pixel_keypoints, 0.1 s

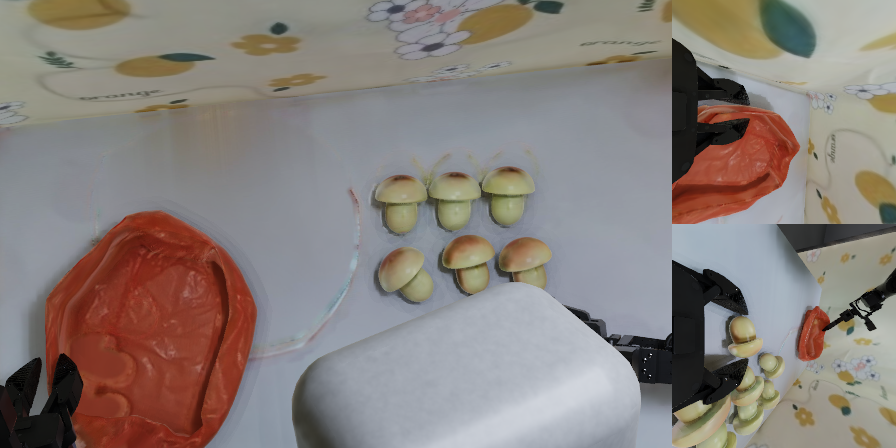R 177 150 1083, -91 -5 42, 5 -100 -1, 83. L -345 169 1008, -12 -53 84, 99 -17 4, 24. Camera 1105, 0 -23 -97

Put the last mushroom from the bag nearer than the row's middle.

R731688498634737498639608498 L198819500241702501191715500
